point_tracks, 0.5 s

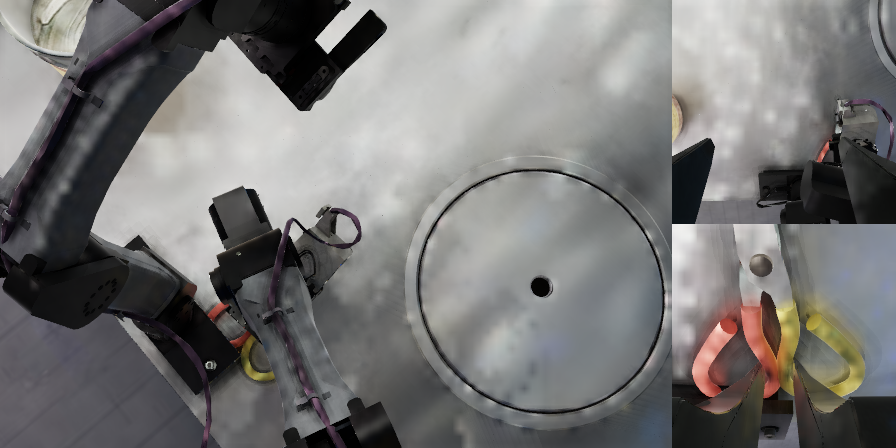R -99 131 931, -1 26 96, 73 66 -17, 20. L -39 -163 692, 35 -9 93, 65 74 -17, 87. Camera 949, 0 -23 -97
0: (248.8, 312.6, 0.815)
1: (247.7, 315.8, 0.934)
2: (269.7, 336.9, 0.928)
10: (234.5, 35.0, 0.581)
11: (331.4, 93.6, 0.683)
12: (260.0, 14.7, 0.701)

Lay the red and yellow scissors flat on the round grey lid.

0: (317.6, 284.5, 0.789)
1: (314.5, 295.3, 0.907)
2: (326.3, 306.0, 0.904)
10: (234.5, 35.0, 0.581)
11: (331.4, 93.5, 0.683)
12: (260.1, 14.5, 0.701)
